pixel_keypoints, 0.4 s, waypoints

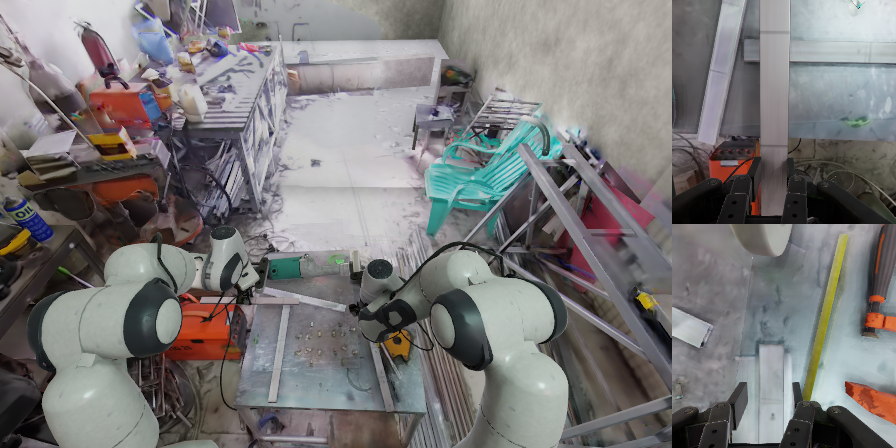R 112 324 1182, -1 57 82, 98 -14 11, 44. L -310 267 1174, 2 71 71, -2 71 -71, 26. Camera 1107, -2 -70 -71

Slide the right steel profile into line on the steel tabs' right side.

R534616508520638507541633507 L406582500413615508414608492
